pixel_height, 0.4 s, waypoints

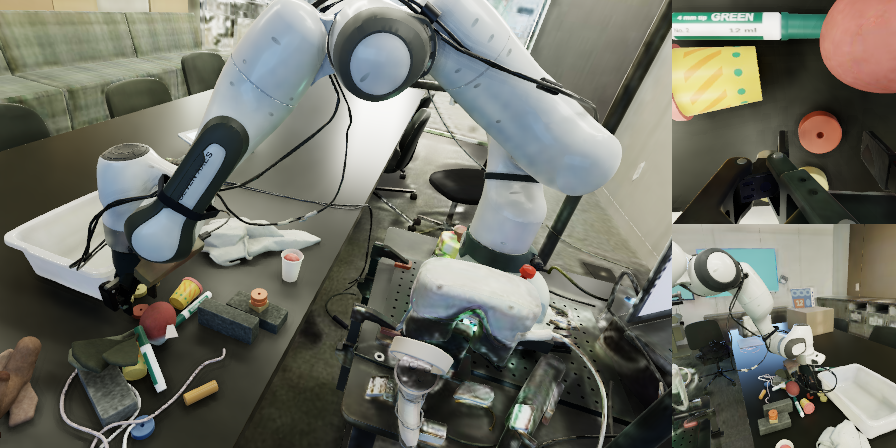R -315 607 586, -8 100 4, -43 0 -90, 54. Camera 644, 8 52 85, 99 -16 0

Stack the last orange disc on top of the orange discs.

R141309014500500501501
